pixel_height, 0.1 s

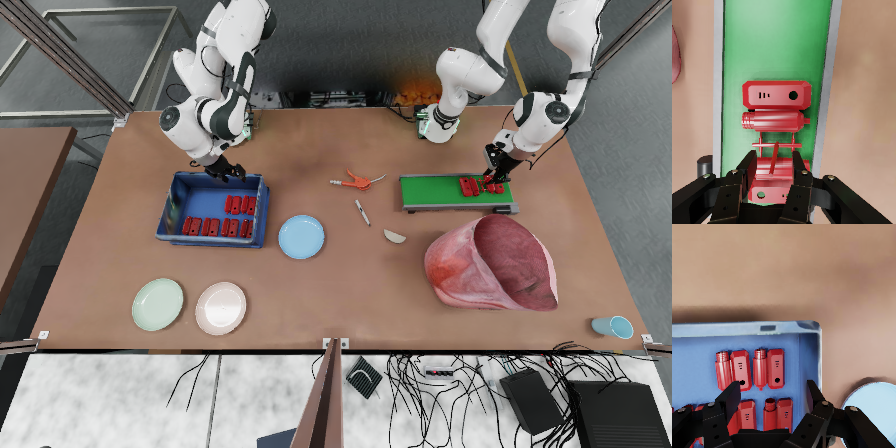R -421 868 508, 14 99 4, 99 -14 -5, 73. L 627 912 533, -1 100 -1, -10 1 100, 40. Camera 1056, -1 94 34, 100 2 0

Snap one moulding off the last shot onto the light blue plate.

R235181193498502506501 L489178143501500499499
